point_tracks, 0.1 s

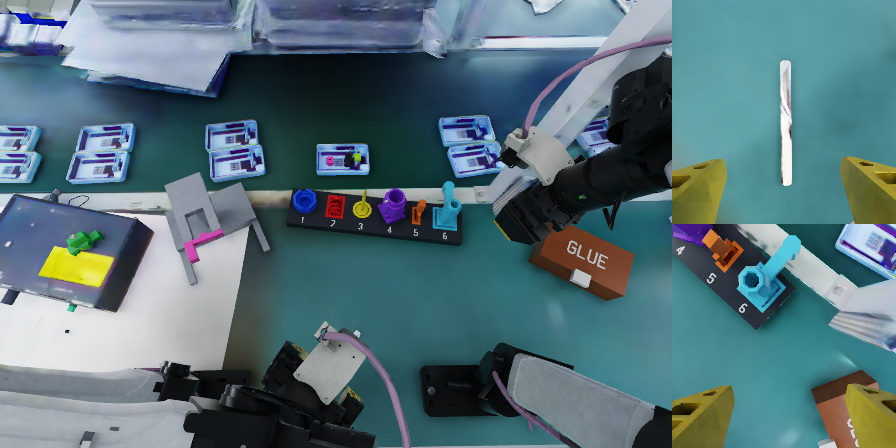R 275 -23 496, -15 19 97, 79 -57 23, 69. L -18 213 474, 28 5 96, 79 55 -25, 69. Camera 590, 0 -41 -91
0: (596.9, 182.8, 0.379)
1: (503.3, 225.7, 0.485)
2: (543.2, 191.8, 0.506)
10: (287.6, 420.1, 0.359)
11: (348.7, 398.2, 0.462)
12: (298.6, 355.6, 0.485)

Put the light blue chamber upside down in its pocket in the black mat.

0: (599.1, 184.8, 0.377)
1: (503.6, 228.7, 0.481)
2: (543.3, 194.5, 0.504)
10: (287.6, 420.1, 0.359)
11: (348.9, 398.5, 0.462)
12: (298.2, 355.4, 0.485)
